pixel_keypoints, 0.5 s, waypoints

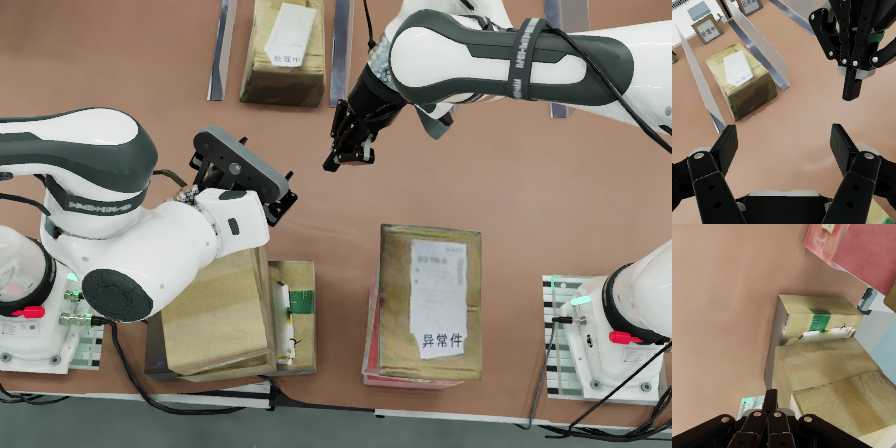R -6 -92 948, -47 61 64, 21 78 -59, 0. L -102 -93 896, 31 -48 82, 80 60 5, 79. Camera 1160, 1 -31 -95

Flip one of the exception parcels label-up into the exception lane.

R512372451472472427476486418 L314584403388555425347468402
